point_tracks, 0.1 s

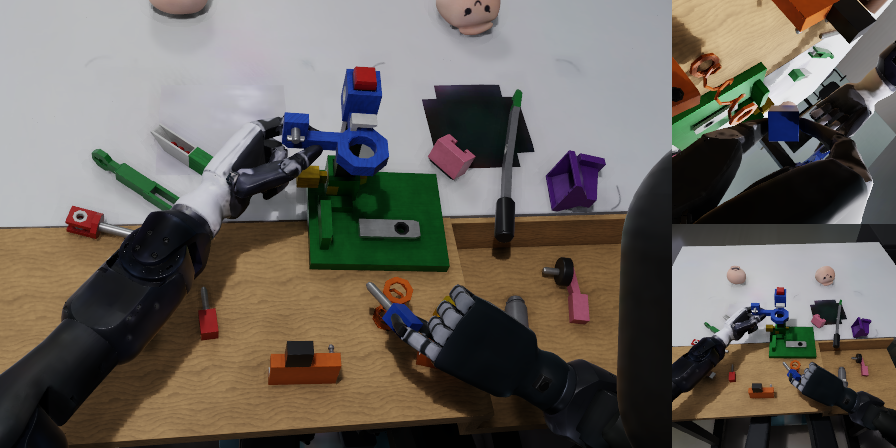R 72 103 832, -68 -37 64, -63 -15 -76, 21, tips -3 96 168, -4 136 184, -16 93 120, -33 96 122, -55 97 120. L -21 -91 858, 99 -11 -3, -7 -81 58, 12, tips 0 115 156, 0 152 167, 8 104 106, 27 105 107, 46 109 110. Camera 849, 13 -54 -83
0: (494.2, 376.2, 0.755)
1: (413.9, 321.5, 0.847)
2: (392.3, 319.4, 0.816)
3: (-0.003, 0.096, 0.168)
4: (-0.004, 0.136, 0.184)
5: (-0.016, 0.093, 0.120)
6: (-0.033, 0.096, 0.122)
7: (-0.055, 0.097, 0.120)
10: (209.1, 154.1, 0.862)
11: (316.1, 130.4, 0.867)
12: (317.9, 152.6, 0.849)
13: (0.000, 0.115, 0.156)
14: (0.000, 0.152, 0.167)
15: (0.008, 0.104, 0.106)
16: (0.027, 0.105, 0.107)
17: (0.046, 0.109, 0.110)

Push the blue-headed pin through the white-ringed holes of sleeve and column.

0: (503.7, 354.8, 0.754)
1: (412.3, 309.4, 0.837)
2: (403.2, 305.5, 0.822)
10: (209.1, 154.1, 0.862)
11: (316.4, 134.6, 0.864)
12: (317.5, 148.3, 0.852)
13: (0.000, 0.115, 0.157)
